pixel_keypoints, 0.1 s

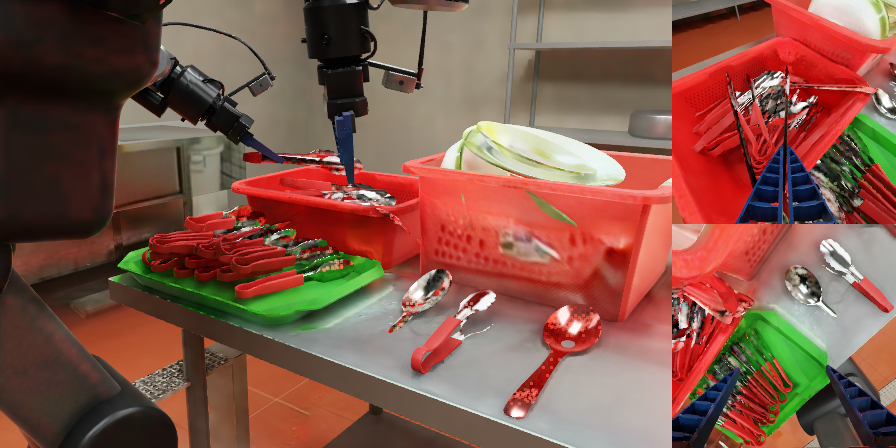R 14 -86 871, 10 93 34, 8 34 -94, 100. L -111 -124 1122, 80 54 27, 20 19 -96, 4. Camera 352, 0 -97 -26

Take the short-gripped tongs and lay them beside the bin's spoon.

R498284510504392512508423508 L385347490439405488439403484
